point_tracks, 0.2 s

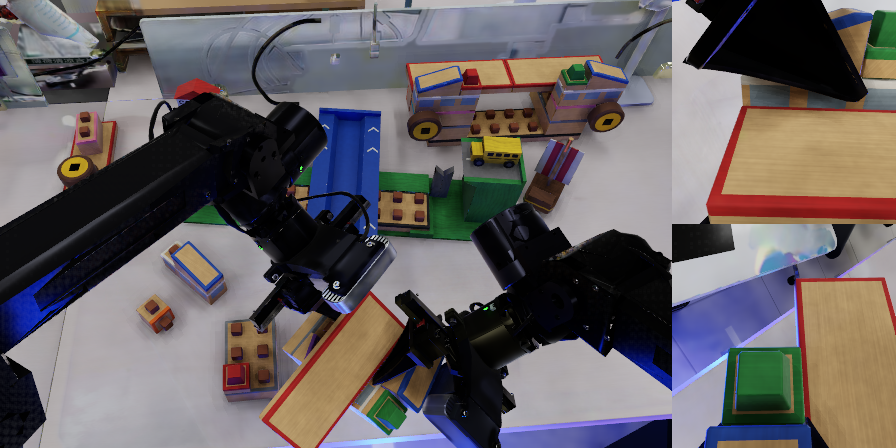R 59 161 562, -75 54 38, -66 -68 -32, 31. L 21 87 598, 60 69 40, -62 72 -30, 29. Camera 710, 1 -56 -83
0: (500.8, 330.3, 0.517)
1: (411.8, 403.0, 0.571)
2: (379.4, 372.1, 0.554)
10: (282.8, 228.6, 0.551)
11: (341.7, 326.0, 0.591)
12: (370.7, 290.0, 0.606)

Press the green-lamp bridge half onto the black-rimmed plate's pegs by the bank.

0: (500.0, 328.7, 0.516)
1: (401.3, 392.7, 0.564)
2: (388.5, 380.5, 0.558)
10: (282.9, 229.1, 0.552)
11: (341.0, 327.2, 0.591)
12: (371.2, 289.7, 0.607)
